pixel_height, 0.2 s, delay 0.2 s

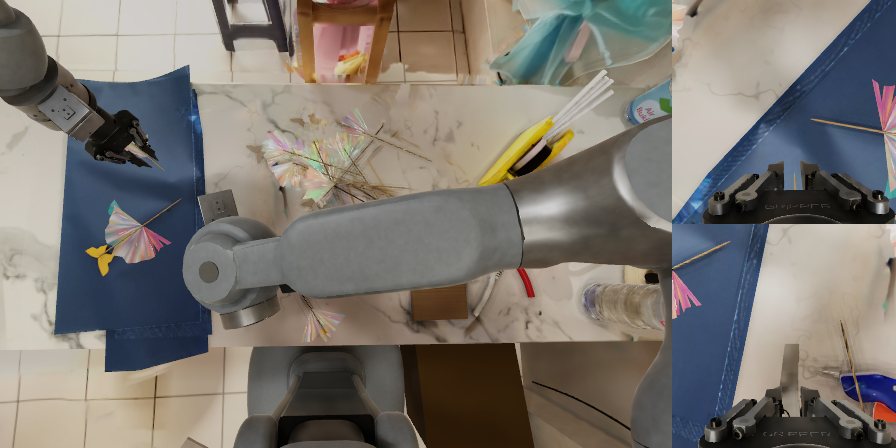R -160 610 20, -23 97 4, 93 21 30, 16. L -336 610 213, 10 99 -8, -64 0 -77, 16. Camera 720, 3 99 15, 100 -3 0

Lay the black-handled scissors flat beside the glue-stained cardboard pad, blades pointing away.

R241262111500500500484 L153163110500500500501
